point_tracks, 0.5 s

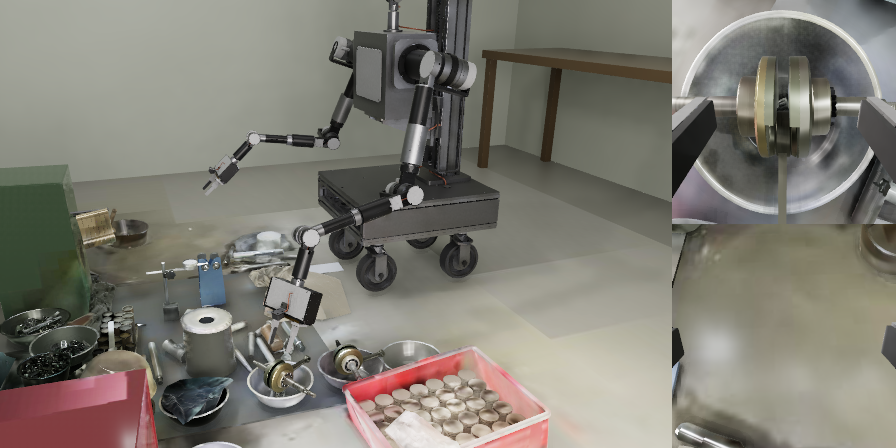R -542 -144 2498, -69 73 2, -31 -33 89, 82. L -149 317 1586, -28 96 0, -76 -22 62, 57. Base. Camera 1007, 0 -94 -34
0: (226.2, 168.7, 2.495)
1: (208.1, 193.0, 2.453)
2: (205.2, 186.3, 2.544)
10: (292.5, 299.8, 1.586)
11: (270.1, 338.3, 1.610)
12: (290.4, 348.2, 1.562)
base: (0.000, 0.000, 0.000)

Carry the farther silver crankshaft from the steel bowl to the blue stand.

10: (291.6, 312.4, 1.591)
11: (269.4, 350.4, 1.616)
12: (289.6, 360.8, 1.569)
